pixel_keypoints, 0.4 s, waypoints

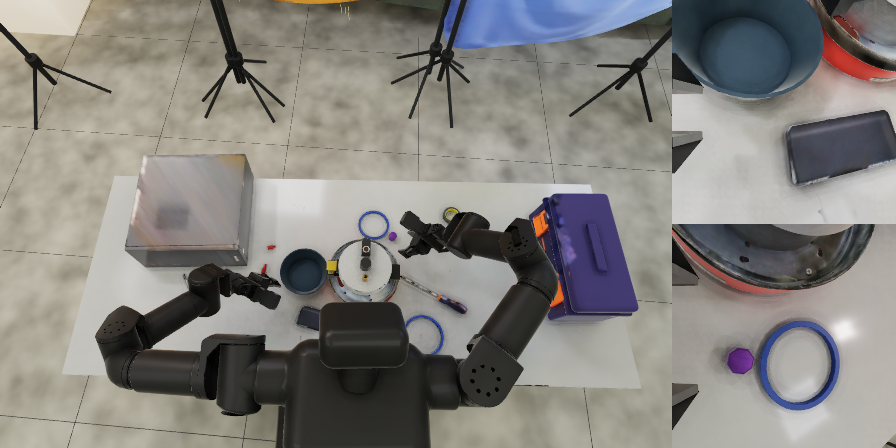R 247 68 1406, -42 14 90, 48 -80 35, 73. L -209 221 1336, 44 23 87, -40 92 -5, 29. Camera 1404, 0 -38 -92

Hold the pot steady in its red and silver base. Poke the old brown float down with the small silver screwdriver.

R606550458574580443577537451 L378581508391602510403582512
